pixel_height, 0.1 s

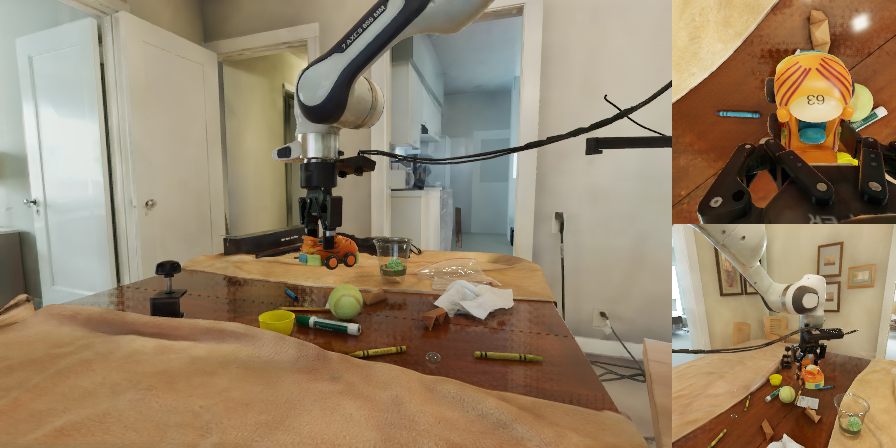R -34 122 751, 1 100 -4, 51 -4 -86, 67. Camera 250, 0 11 99, 100 2 0

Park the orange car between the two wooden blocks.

R338239140504530501460
